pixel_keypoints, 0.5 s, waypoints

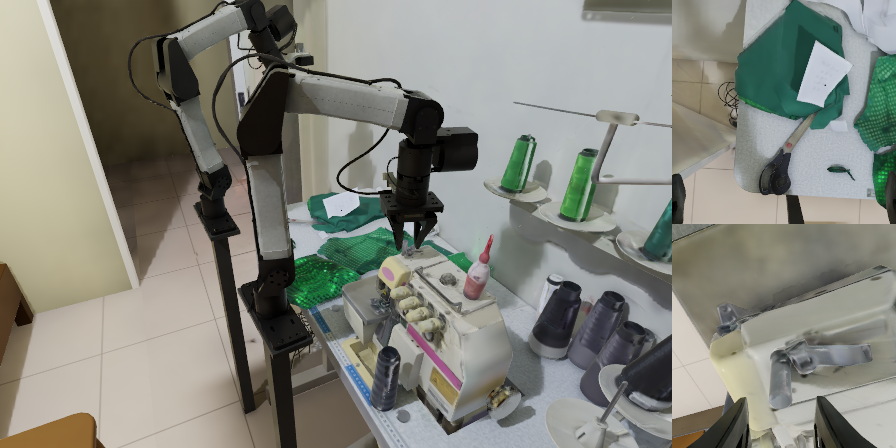R 135 34 752, 1 87 48, 99 -7 12, 34. L -124 -364 1134, 40 66 63, 50 42 -76, 98. Camera 659, 0 -86 -51

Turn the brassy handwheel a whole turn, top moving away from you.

R571426488555516496585509494 L436252500
